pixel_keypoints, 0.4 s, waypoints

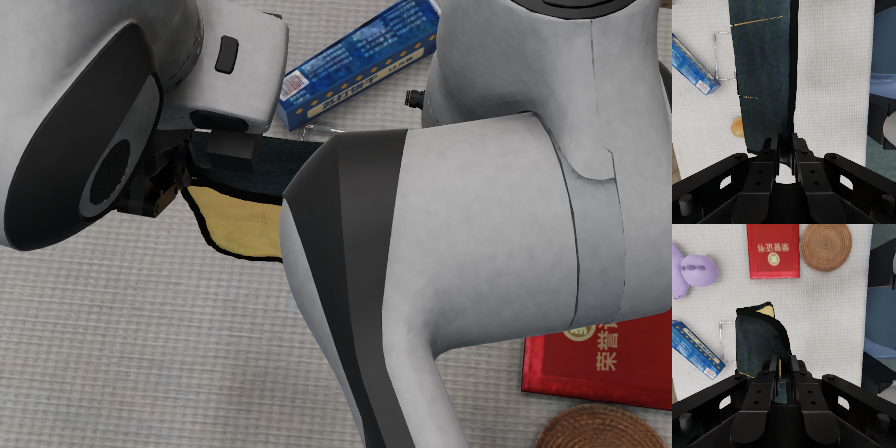R 91 -11 709, 0 30 95, -16 94 -29, 9. L -115 -44 720, 0 30 95, -17 94 -29, 9. Camera 1103, 0 -30 -96

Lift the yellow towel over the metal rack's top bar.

R652387498630461496626501500 L308306501336430503343391499
